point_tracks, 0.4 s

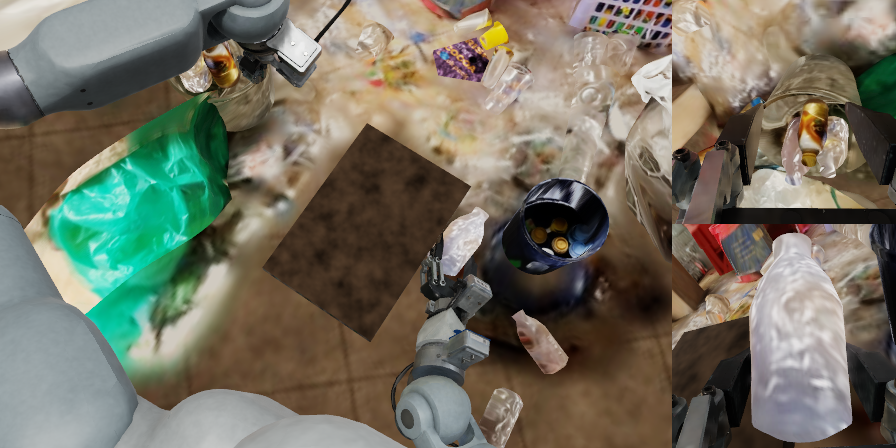R 202 38 1020, 23 -75 62, 86 46 24, 58. L -100 -257 965, -1 -2 100, -61 79 1, 54. Camera 1189, 0 -29 -96
0: (447.6, 305.7, 0.945)
1: (436.6, 236.0, 1.011)
2: (474.2, 256.8, 1.029)
10: (264.5, 41.3, 0.845)
11: (258.8, 81.0, 0.965)
12: (287.2, 44.2, 0.964)

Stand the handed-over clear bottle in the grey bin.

0: (443.6, 294.4, 0.933)
1: (437.7, 223.0, 0.984)
2: (457.7, 229.7, 0.995)
10: (271.8, 39.3, 0.826)
11: (280.9, 93.7, 0.941)
12: (304.7, 52.6, 0.944)
